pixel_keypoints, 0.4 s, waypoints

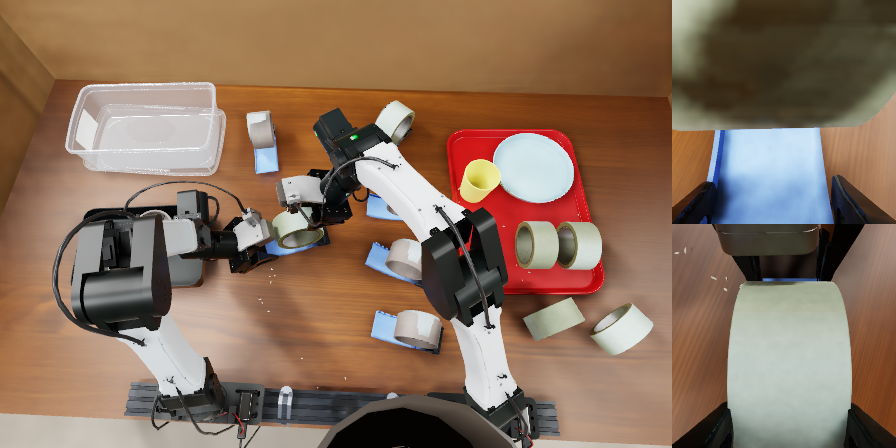R -53 -16 864, -50 47 72, -26 -88 39, 48. L -144 48 948, 74 5 67, 29 88 -38, 54. Camera 908, 0 -39 -92

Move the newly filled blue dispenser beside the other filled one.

R504440500476498509472478492 L384532500436543508433522492
